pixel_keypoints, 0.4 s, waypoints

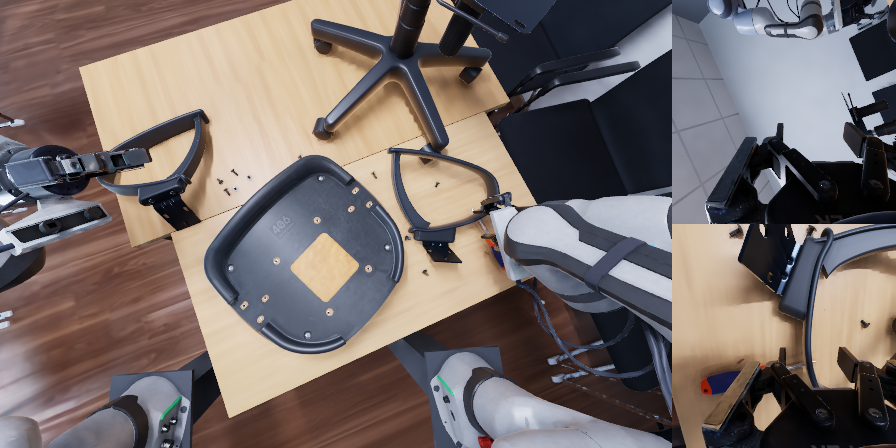R 364 -1 667, -20 -1 98, -33 -94 -8, 62. L -295 -92 372, 97 -10 -23, 19 -34 92, 71. Camera 742, 3 -18 -98

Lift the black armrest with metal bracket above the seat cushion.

R687501500649520500640479500 L226416489310388464247399473
